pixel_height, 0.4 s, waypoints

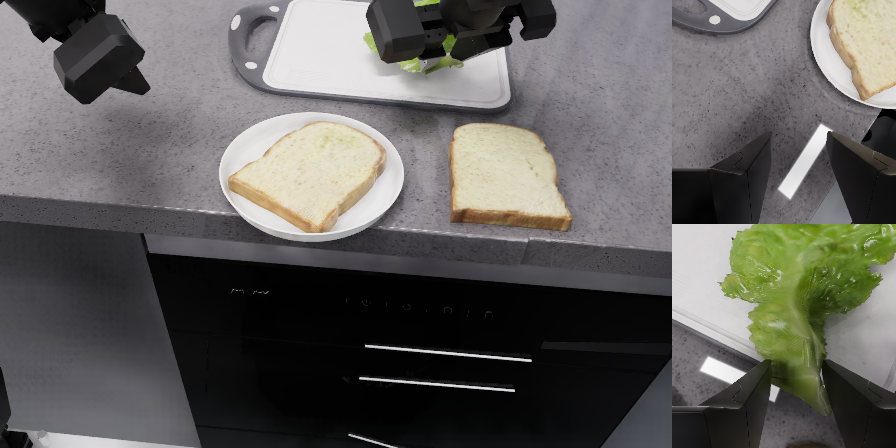R 125 359 599, -14 89 42, 95 0 33, 32. L -177 316 488, 41 88 25, 51 1 -86, 35. Camera 420, 2 72 69, 100 -3 0

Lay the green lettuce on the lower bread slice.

R369122069500516498499 L130073104500500500499
